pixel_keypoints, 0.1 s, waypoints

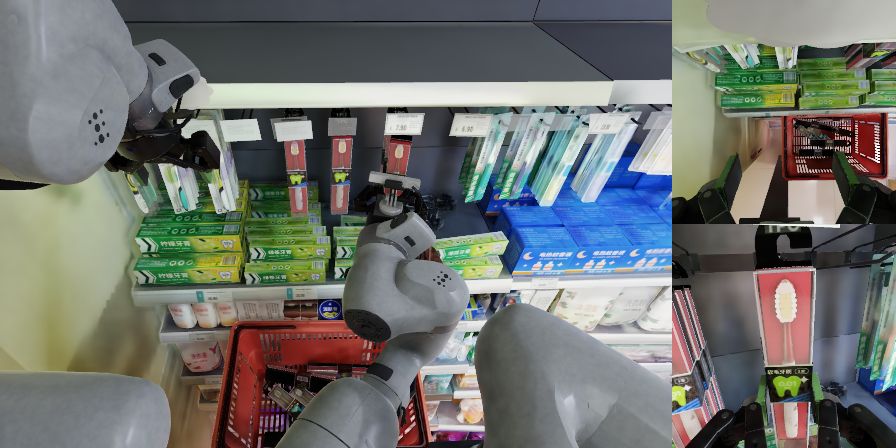R 119 -82 790, 22 -66 72, 98 16 -15, 40. L -241 -71 596, -4 34 94, 100 -3 5, 88. Camera 733, 1 -73 -68

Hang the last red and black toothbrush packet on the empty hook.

R553491511555433506565435514
